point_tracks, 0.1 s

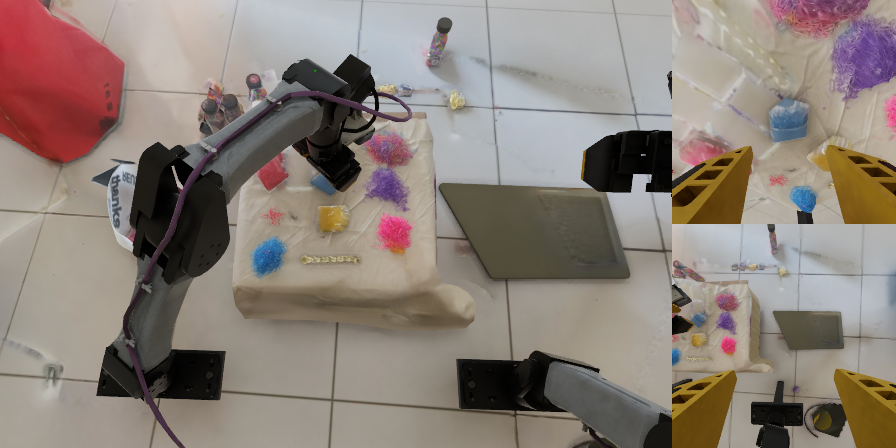R 360 -71 466, -2 -15 99, 100 1 2, 93. L -15 -107 745, 4 29 96, 69 68 -24, 69. Camera 962, 0 -31 -95
0: (740.2, 164.9, 0.347)
1: (589.2, 164.4, 0.465)
2: (681.7, 165.9, 0.467)
10: (323.7, 136.7, 0.630)
11: (344.1, 183.5, 0.734)
12: (312.5, 153.7, 0.755)

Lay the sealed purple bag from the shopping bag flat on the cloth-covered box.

0: (740.3, 165.0, 0.347)
1: (589.3, 164.3, 0.465)
2: (681.8, 165.9, 0.467)
10: (302.0, 131.9, 0.608)
11: (324.6, 180.0, 0.714)
12: (290.2, 149.9, 0.731)
